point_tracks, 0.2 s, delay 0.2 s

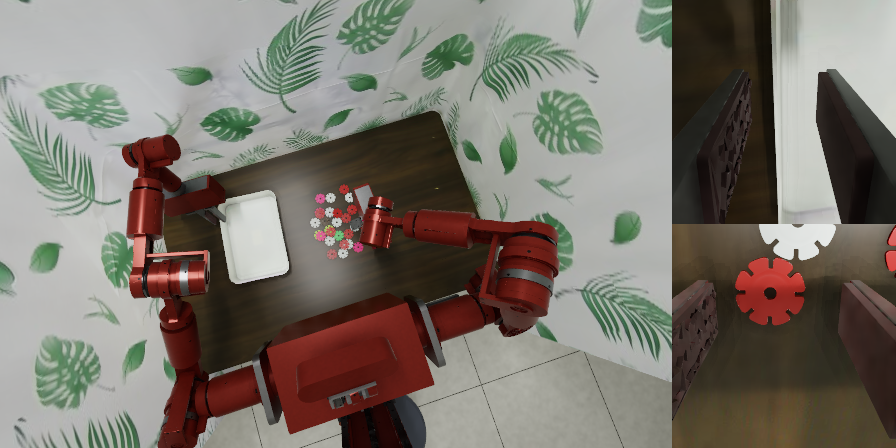R 91 0 897, 0 13 99, -35 -93 12, 45. L -354 -15 876, 22 43 88, 96 -24 -12, 23. Camera 926, 1 -14 -99
0: (370.1, 217.9, 0.778)
1: (369.4, 233.8, 0.893)
2: (361.7, 214.2, 0.901)
10: (192.0, 199.0, 0.771)
11: (224.6, 217.3, 0.874)
12: (211.4, 220.8, 0.879)

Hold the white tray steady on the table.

0: (370.2, 218.6, 0.784)
1: (369.3, 234.1, 0.899)
2: (361.8, 215.1, 0.907)
10: (192.3, 199.6, 0.776)
11: (223.9, 217.9, 0.879)
12: (212.4, 220.9, 0.884)
